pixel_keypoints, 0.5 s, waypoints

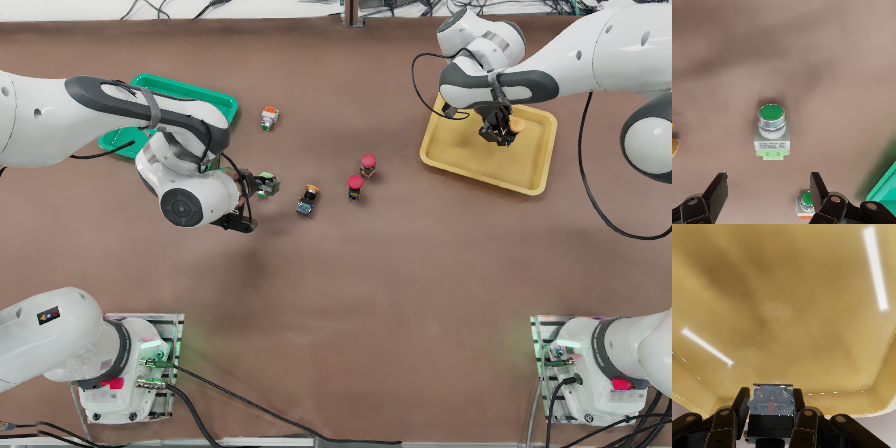R 444 -232 996, 58 55 60, 48 -83 29, 37. L -193 -120 951, 17 -26 95, -96 -25 11, 68. Camera 936, -2 -33 -95

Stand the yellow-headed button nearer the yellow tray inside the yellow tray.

R651323520666377521669368511 L402443503405426502438438503
